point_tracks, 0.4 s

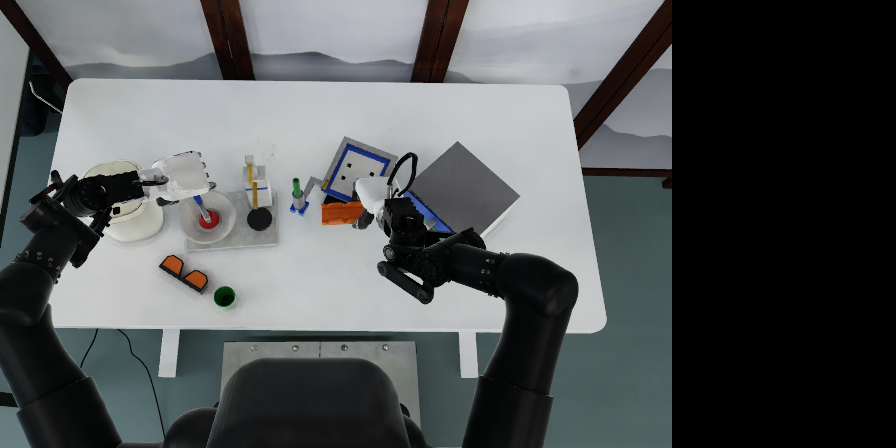R 37 -22 1117, -61 33 72, -4 -92 39, 41, tips -55 120 178, -62 182 194, -61 125 142, -81 131 131, -100 135 121. L -289 -60 1113, -1 36 93, 92 -37 15, 62, tips 43 97 194, 50 184 206, 49 121 147, 71 121 140, 92 120 134. Camera 1165, 1 -36 -93
0: (395.8, 190.9, 1.032)
1: (355.4, 227.1, 1.106)
2: (353.8, 199.7, 1.129)
3: (-0.055, 0.120, 0.178)
4: (-0.062, 0.182, 0.194)
5: (-0.061, 0.125, 0.142)
6: (-0.081, 0.131, 0.131)
7: (-0.100, 0.135, 0.121)
10: (176.3, 166.7, 1.001)
11: (211.4, 186.8, 1.119)
12: (172.3, 201.7, 1.107)
13: (0.043, 0.097, 0.194)
14: (0.050, 0.184, 0.206)
15: (0.049, 0.121, 0.147)
16: (0.071, 0.121, 0.140)
17: (0.092, 0.120, 0.134)

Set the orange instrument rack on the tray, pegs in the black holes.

0: (408.2, 162.9, 1.020)
1: (364.5, 177.8, 1.112)
2: (367.4, 169.3, 1.119)
3: (-0.055, 0.119, 0.178)
10: (176.2, 166.6, 1.001)
11: (212.4, 186.4, 1.120)
12: (171.4, 202.1, 1.107)
13: (0.043, 0.098, 0.194)
14: (0.050, 0.183, 0.206)
